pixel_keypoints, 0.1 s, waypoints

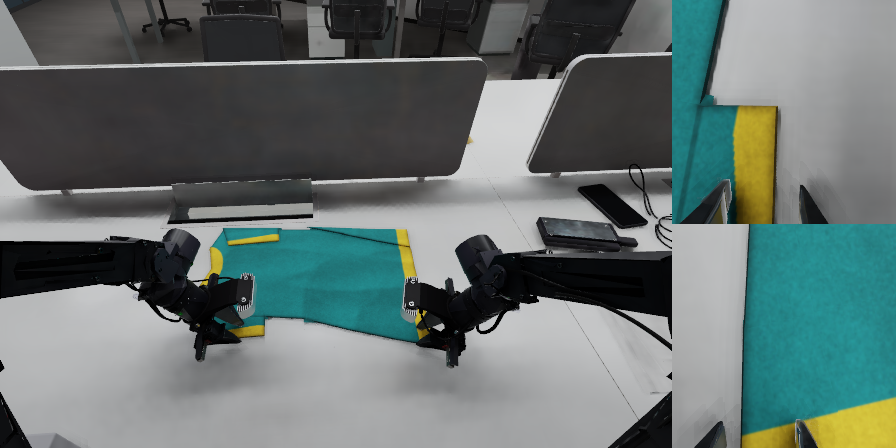R 161 205 658, -49 56 66, 21 -67 72, 35. L -186 199 661, 51 60 62, 10 67 -73, 36. Camera 621, 0 -72 -69

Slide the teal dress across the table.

R633628508586676526587661488 L353617510401668530402654490
